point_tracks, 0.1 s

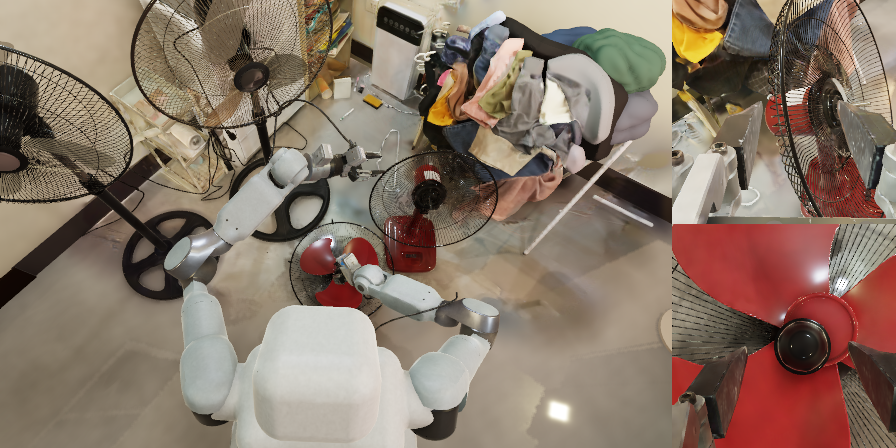R 18 194 1446, -31 4 95, 79 -55 28, 64. L 135 -179 1063, 87 -11 48, 25 94 -23, 47. Camera 1505, 1 -44 -90
0: (350.5, 274.4, 1.332)
1: (332.2, 277.7, 1.435)
2: (348.5, 265.6, 1.458)
10: (346.5, 165.6, 1.006)
11: (384.0, 174.3, 1.056)
12: (377.8, 154.2, 1.071)

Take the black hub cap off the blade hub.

0: (350.6, 274.0, 1.332)
1: (332.3, 277.3, 1.434)
2: (348.6, 265.1, 1.457)
10: (350.9, 157.7, 1.006)
11: (387.7, 167.7, 1.056)
12: (382.8, 149.3, 1.071)
